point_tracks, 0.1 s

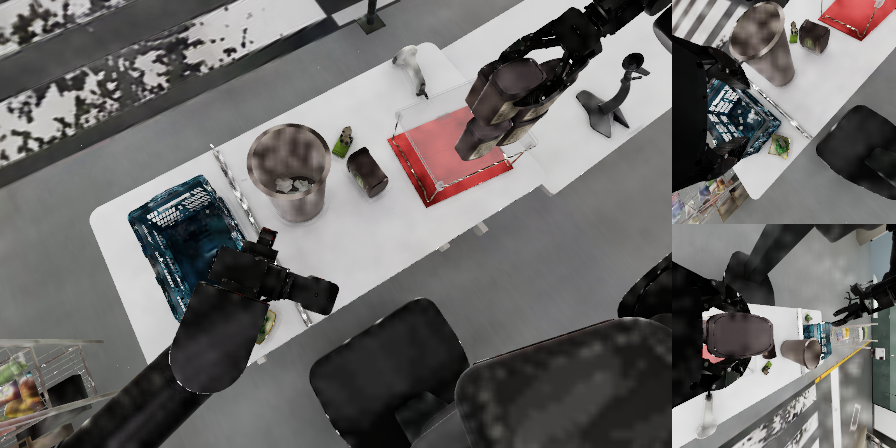R 334 -261 698, -65 49 59, -41 -87 27, 65. L -151 82 688, -16 8 98, -34 93 -13, 88. Camera 956, 0 -30 -95
0: (569.4, 42.8, 0.627)
1: (518.1, 107.9, 0.687)
2: (494.7, 74.4, 0.709)
10: (253.9, 268.9, 0.570)
11: (247.5, 293.1, 0.681)
12: (268.0, 240.0, 0.696)

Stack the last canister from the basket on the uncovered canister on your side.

0: (567.6, 46.8, 0.637)
1: (515.0, 107.6, 0.698)
2: (496.1, 80.2, 0.717)
10: (253.9, 268.8, 0.570)
11: (247.4, 293.2, 0.681)
12: (268.0, 239.8, 0.696)
